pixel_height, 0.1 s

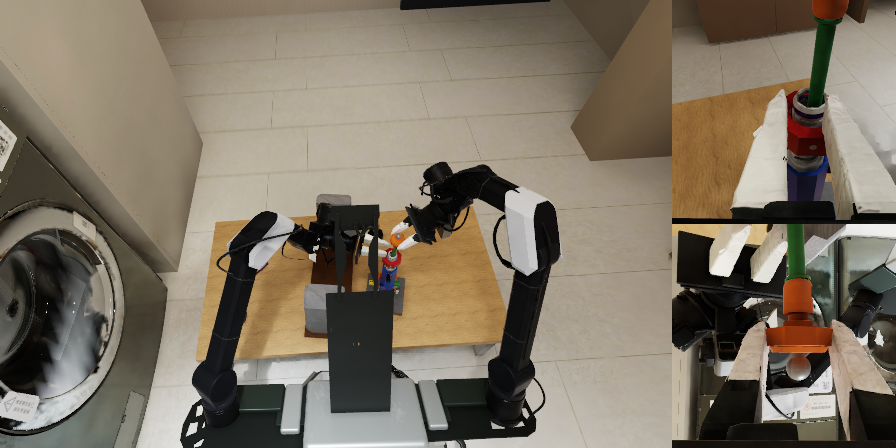R 135 814 498, -69 71 -17, 26 2 -97, 36. L 102 890 515, 97 1 -24, -24 1 -97, 24. Camera 1439, -2 83 56, 100 3 0

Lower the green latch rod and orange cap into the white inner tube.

R399239624500500500464 L375247552499502500501
